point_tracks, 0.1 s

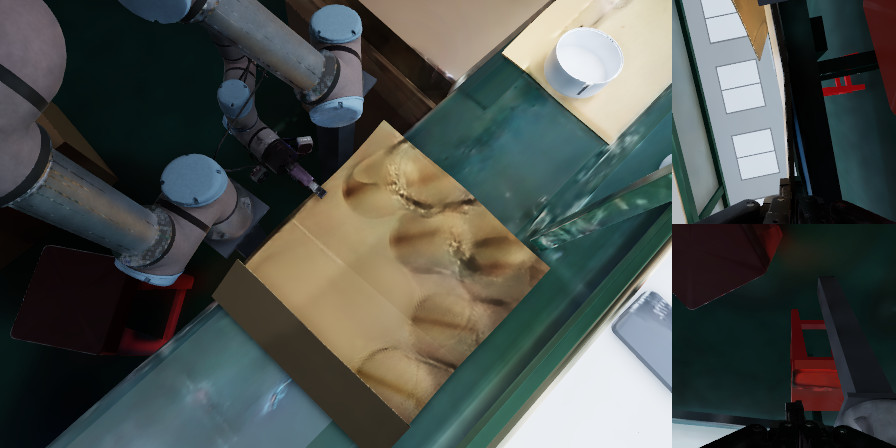R -631 -77 825, 51 59 63, 60 -76 22, 0. L -37 -77 977, 74 65 -18, 14 12 98, 4. Camera 938, 0 -27 -96
0: (-27.3, 146.5, 0.750)
1: (31.4, 190.7, 0.823)
2: (38.8, 183.6, 0.827)
10: (286.6, 162.9, 0.999)
11: (322.0, 193.8, 0.989)
12: (320.3, 191.9, 0.965)

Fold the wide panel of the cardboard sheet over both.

0: (-27.4, 146.5, 0.750)
1: (31.3, 190.7, 0.823)
2: (38.7, 183.6, 0.827)
10: (282.3, 158.6, 0.963)
11: (320.0, 189.0, 0.950)
12: (316.4, 190.0, 0.932)
